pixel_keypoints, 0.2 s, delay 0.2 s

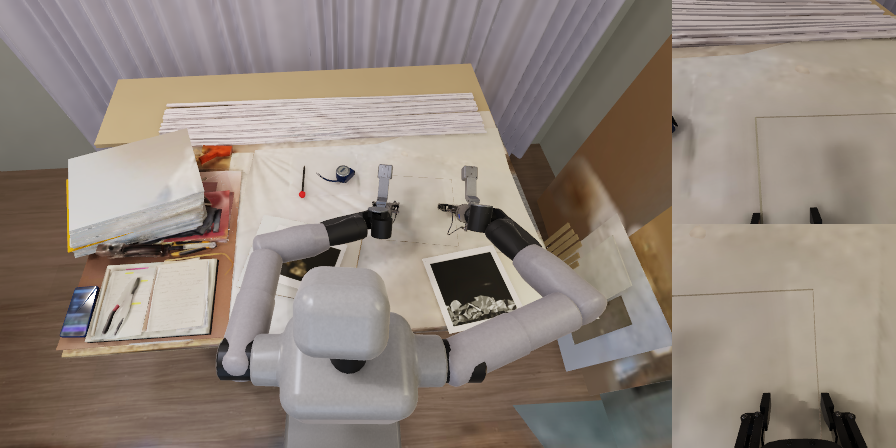R 395 -59 1276, -3 -14 99, 99 13 5, 47. L 177 -73 1287, 21 -25 94, 98 9 -19, 48. Camera 1083, -1 -52 -86

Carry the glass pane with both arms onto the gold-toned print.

R623479494602474494618477495 L549480493561471494544469493
